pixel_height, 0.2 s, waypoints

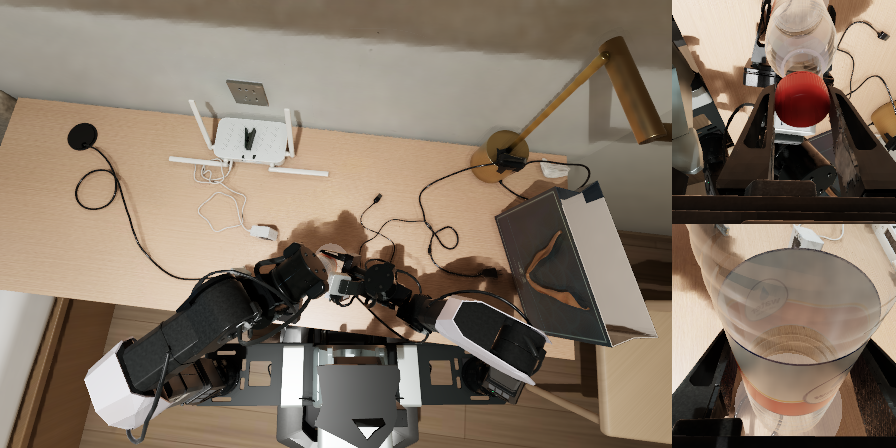R -35 766 69, -86 36 37, 27 -30 92, 61. L -64 625 29, 22 95 24, 13 -27 95, 31. Camera 865, 0 98 22, 100 0 0

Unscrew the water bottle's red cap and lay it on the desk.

R321266101500500501460 L304279241500500500469
